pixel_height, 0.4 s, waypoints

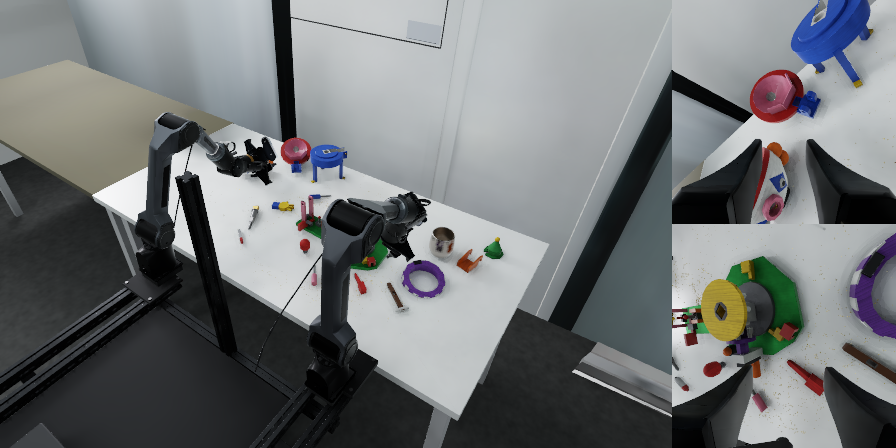R 132 813 905, -19 89 42, 62 44 -66, 59. L -227 823 1356, 40 40 83, 46 69 -56, 37. Camera 948, 0 63 77, 100 -1 0

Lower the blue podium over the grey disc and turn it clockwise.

R383245135 L291166099461506455499
